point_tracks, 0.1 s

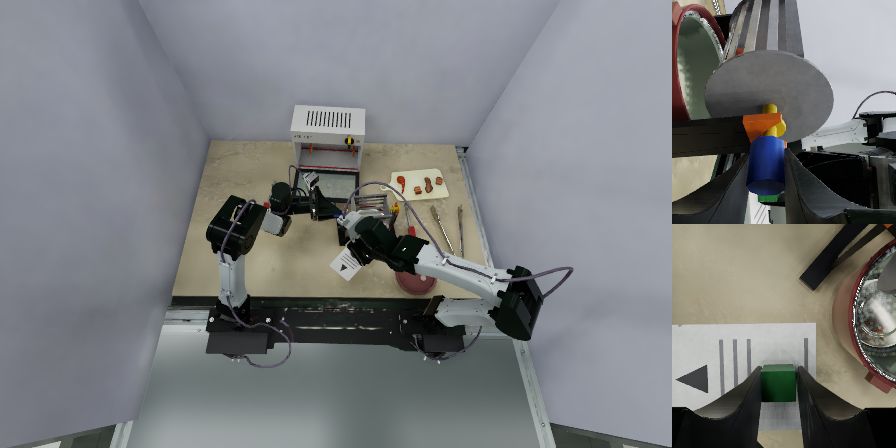R 60 85 904, -50 -7 86, 68 -65 34, 22. L 6 -38 949, 99 -8 7, 4 -33 -94, 23. Camera 979, 2 -47 -88
0: (379.2, 257.4, 0.801)
1: (350.6, 255.6, 0.897)
2: (359.3, 246.4, 0.911)
10: (301.2, 215.5, 0.941)
11: (338.0, 210.1, 0.928)
12: (337.5, 214.9, 0.969)

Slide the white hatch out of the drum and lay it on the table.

0: (367.1, 256.8, 0.815)
1: (340.3, 253.2, 0.910)
2: (344.1, 248.6, 0.918)
10: (301.2, 215.5, 0.941)
11: (337.9, 211.4, 0.939)
12: (337.6, 213.7, 0.958)
